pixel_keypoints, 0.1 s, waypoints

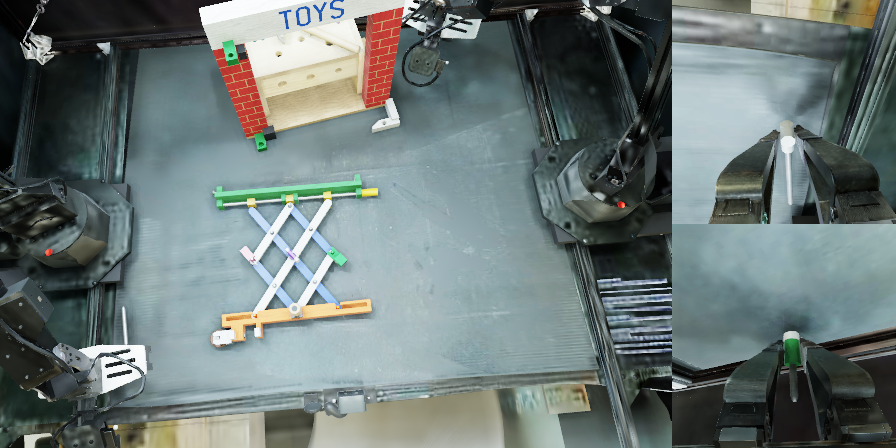R 212 -395 967, 17 -4 98, -93 -32 15, 12. L -341 231 757, 1 33 95, -98 20 -6, 10. Camera 818, -1 -32 -95

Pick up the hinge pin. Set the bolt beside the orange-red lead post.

R614167481612223484600218482 L283710467311718472323717469
